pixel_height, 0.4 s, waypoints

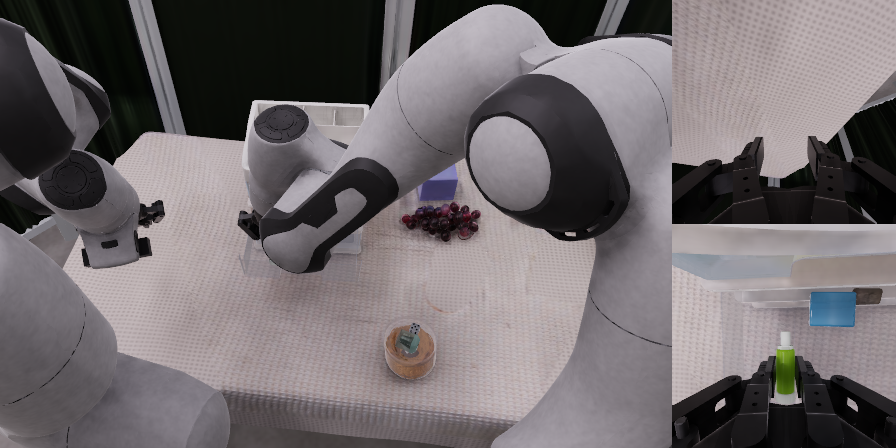R -96 802 627, -10 98 18, 99 11 -6, 17. L -341 755 633, -14 85 51, -97 0 -25, 40. Camera 911, 1 77 64, 100 -1 0

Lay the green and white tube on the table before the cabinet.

R276227156500500500483 L130223156500500500501
